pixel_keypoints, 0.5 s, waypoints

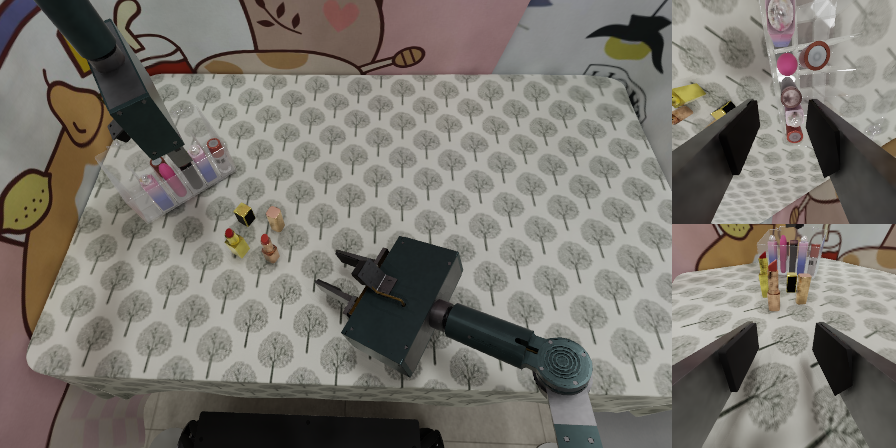R 0 69 513, -76 -22 61, 53 -76 38, 45. L -239 -115 537, 7 42 90, -52 -76 39, 37. Camera 527, -2 -47 -88

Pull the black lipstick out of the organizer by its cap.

R574617506488602502512544505 L289293504329367503346406500
